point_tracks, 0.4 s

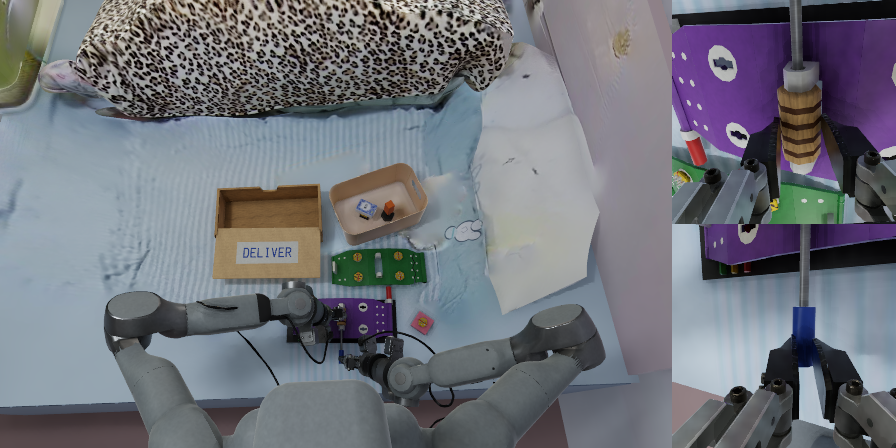R 19 385 1312, -49 14 86, 86 21 46, 13. L 14 272 1362, 39 23 89, -92 16 36, 26. Camera 1418, -1 -40 -91
0: (365.5, 364.4, 1.209)
1: (337.5, 358.7, 1.305)
2: (347.6, 359.6, 1.320)
10: (323.9, 314.1, 1.255)
11: (333.5, 316.9, 1.370)
12: (347.8, 315.6, 1.354)

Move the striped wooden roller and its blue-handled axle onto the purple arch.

0: (365.5, 356.9, 1.216)
1: (339.6, 351.8, 1.315)
2: (345.6, 352.4, 1.324)
10: (324.3, 313.6, 1.253)
11: (337.5, 316.4, 1.364)
12: (343.8, 315.8, 1.357)
